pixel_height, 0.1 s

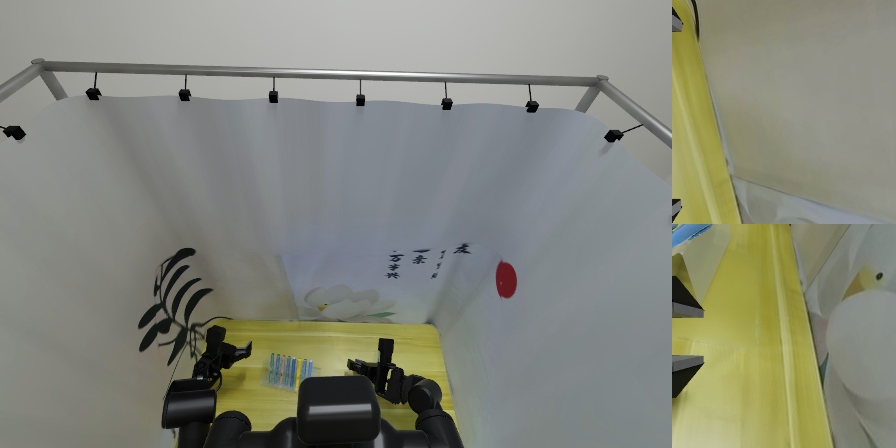R 106 1196 366, -56 66 50, 82 55 18, 29. L -306 1077 414, 22 57 80, 96 0 -27, 107. Camera 1297, 2 75 66, 100 -3 0

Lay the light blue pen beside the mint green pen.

R347368106511494507501
